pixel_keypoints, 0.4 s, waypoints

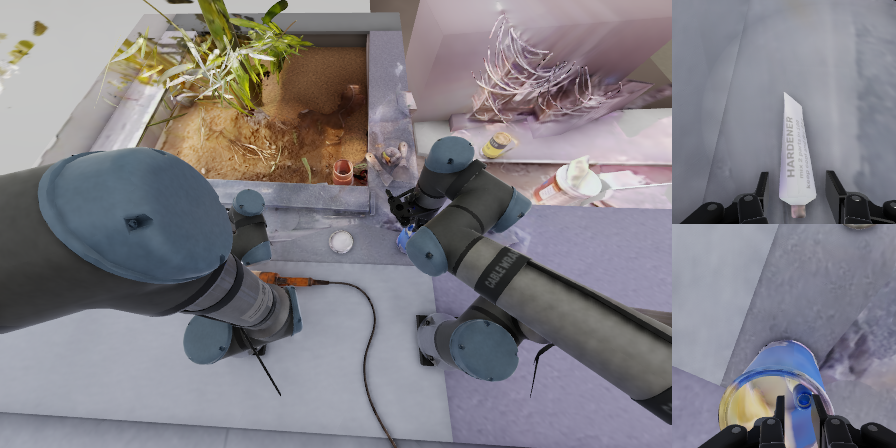R 244 6 672, 10 44 89, -35 -83 45, 24. L -394 48 795, -55 34 76, -2 -92 39, 48. Camera 764, -2 -39 -92

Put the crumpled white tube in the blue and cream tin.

R589471481582510484575492484 L401503500395514490394524510
